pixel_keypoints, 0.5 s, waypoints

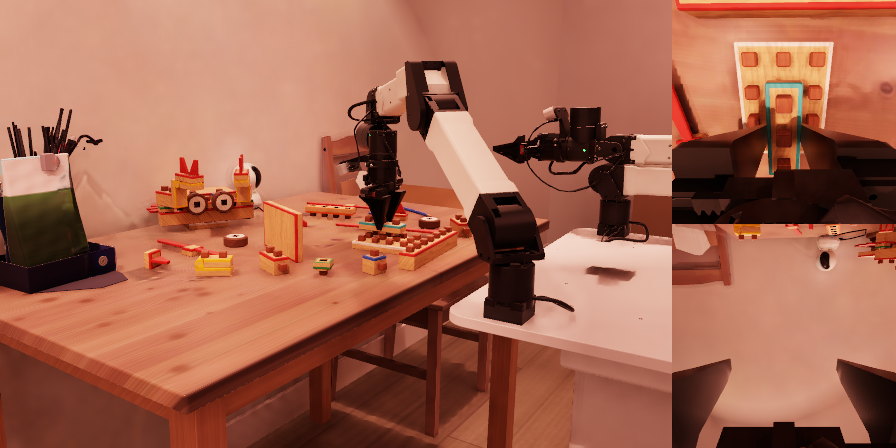R 391 -174 1493, -80 -8 59, -60 14 -79, 88. L 99 -2 1357, 1 98 21, -52 19 -84, 31. Camera 334, 0 -98 -21

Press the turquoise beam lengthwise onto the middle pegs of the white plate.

R721388500 L548419501544507504552501497
